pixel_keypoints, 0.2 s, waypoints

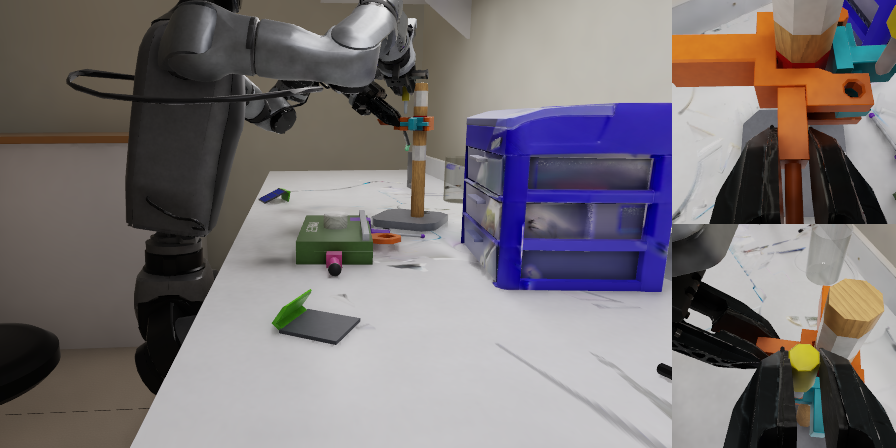R 128 -243 907, 29 29 91, 95 5 -32, 12. L 120 -196 962, 73 65 -22, -44 20 -88, 12. Camera 208, 0 -98 -21

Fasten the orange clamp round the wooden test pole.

R556245509563304506573304510 L517295500560350506563349495
